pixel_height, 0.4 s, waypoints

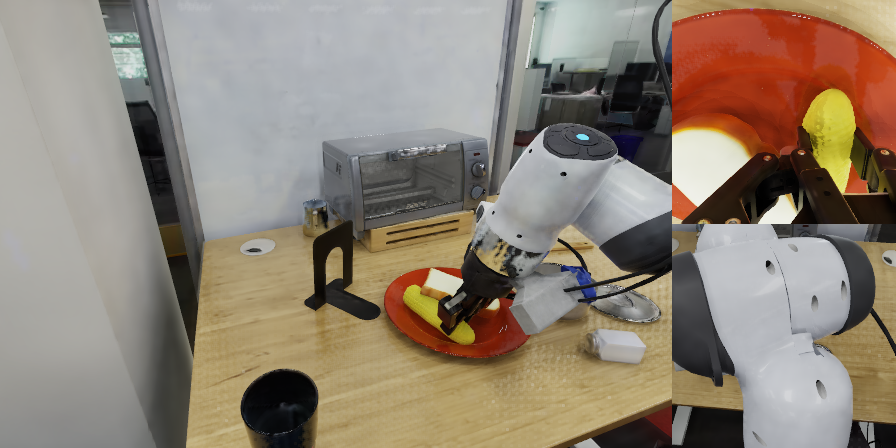R 189 401 471, -18 94 29, -85 0 -53, 33. Camera 433, -1 41 91, 100 3 0

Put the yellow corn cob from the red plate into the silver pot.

R454315074500500500467
